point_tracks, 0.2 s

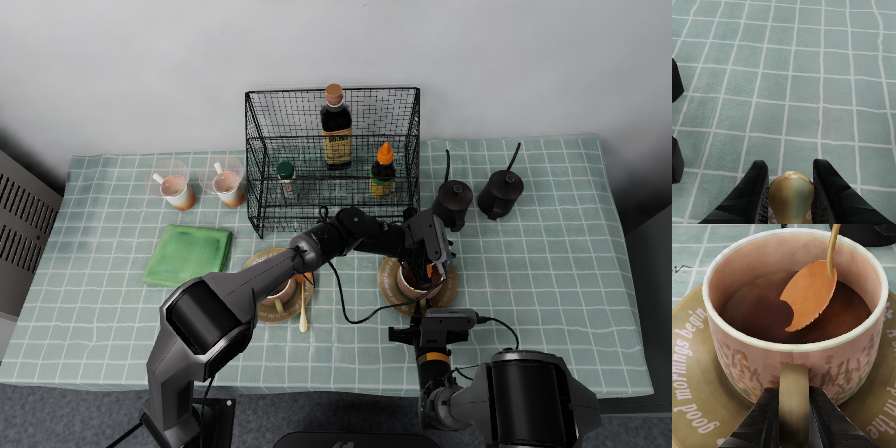R 173 163 825, 4 -57 82, 100 -2 -5, 11. L 203 49 759, 86 16 49, 9 89 -45, 16. Camera 873, -5 -43 -90
0: (431.9, 355.8, 0.726)
1: (414.7, 305.8, 0.825)
2: (430.4, 305.7, 0.824)
10: (394.9, 241.0, 0.700)
11: (448.3, 259.5, 0.751)
12: (444.2, 241.4, 0.767)

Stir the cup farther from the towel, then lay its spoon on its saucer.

0: (431.8, 355.8, 0.726)
1: (417.4, 305.8, 0.825)
2: (427.6, 305.7, 0.824)
10: (394.6, 240.4, 0.698)
11: (448.6, 256.2, 0.748)
12: (446.5, 246.2, 0.758)
